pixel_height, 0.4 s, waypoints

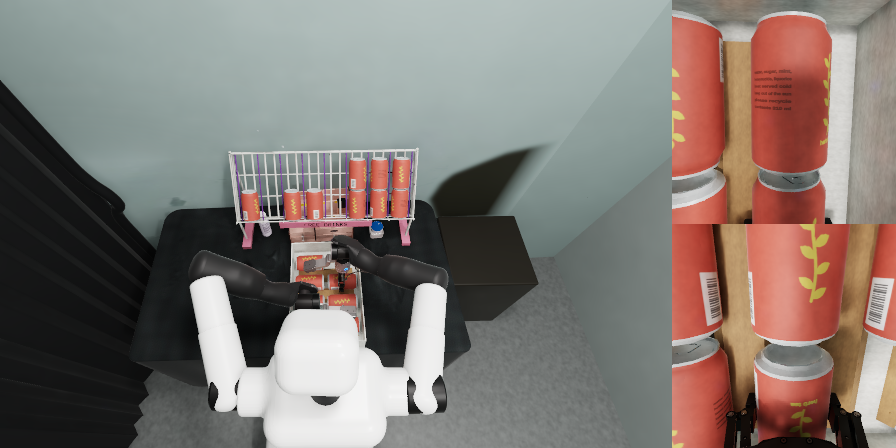R 24 1282 551, 0 100 1, -4 -1 100, 63. L -87 1281 370, 0 100 0, 3 0 -100, 63. Camera 1324, 0 84 54, 100 0 0

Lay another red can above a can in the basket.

R341277074500497499488 L311321079502498496487
